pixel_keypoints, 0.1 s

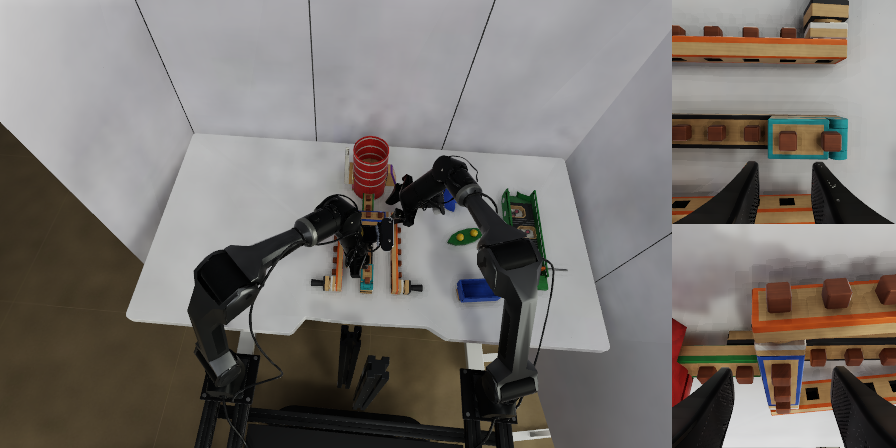R 148 -33 1073, -51 39 76, -7 87 -49, 54. L 66 86 973, 26 48 84, -6 87 -49, 28. Camera 993, 1 -49 -87

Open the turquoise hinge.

R585451500555462502555502498 L517520502528565503528542500
